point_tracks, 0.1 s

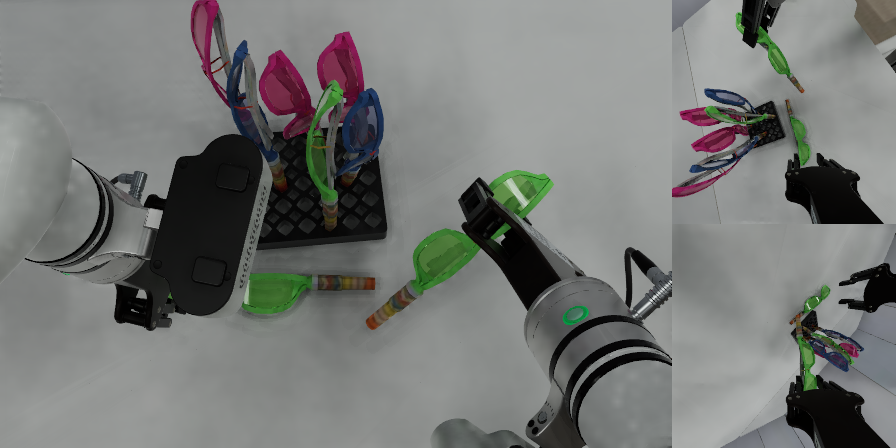R 108 -7 717, -16 -44 88, -74 -54 -41, 31. L -114 36 775, 16 20 97, -24 96 -16, 38. Camera 788, 0 -42 -91
0: (561.0, 304.2, 0.611)
1: (523.4, 233.8, 0.727)
2: (472.0, 192.2, 0.706)
10: (118.1, 244.6, 0.659)
11: (167.4, 313.4, 0.770)
12: (188.5, 235.8, 0.779)

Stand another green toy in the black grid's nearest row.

0: (559.4, 303.0, 0.618)
1: (509.0, 199.3, 0.722)
2: (463.3, 179.8, 0.703)
10: (110.8, 233.1, 0.664)
11: (169.9, 314.6, 0.770)
12: (179.8, 234.4, 0.785)
